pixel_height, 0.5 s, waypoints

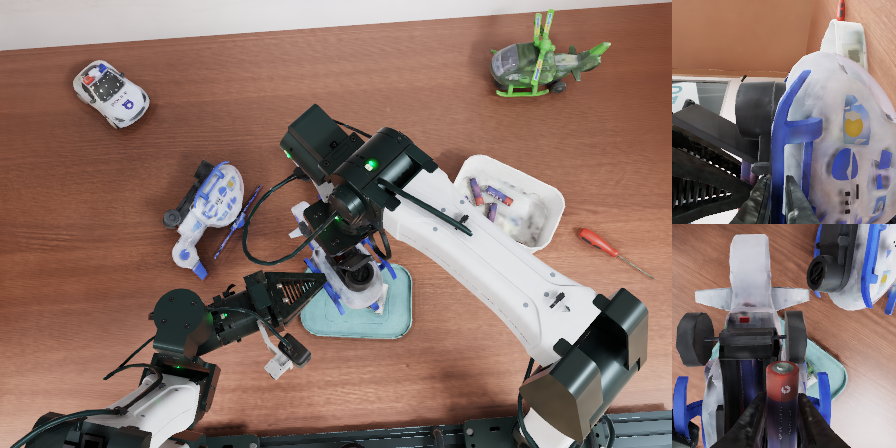R 8 705 237, -12 99 12, 83 4 56, 13. L -27 732 167, 91 6 41, -4 100 -5, 5. Camera 900, 0 95 32, 100 0 0

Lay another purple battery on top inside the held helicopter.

R336231207502497507496 L317283167499500500495
